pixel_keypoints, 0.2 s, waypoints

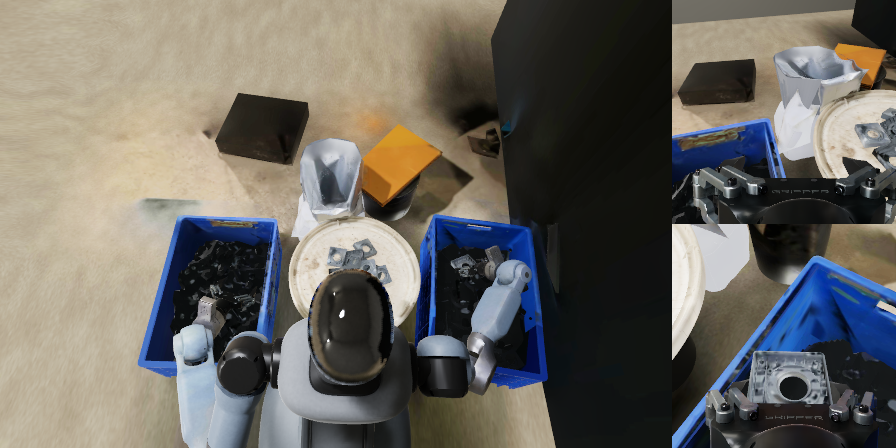R 518 167 1520, -21 1 98, 92 -34 20, 82. L -312 192 1254, 22 -42 88, 96 27 -12, 103. Camera 1471, 2 -48 -87

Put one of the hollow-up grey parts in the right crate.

R647567501623566504635558498
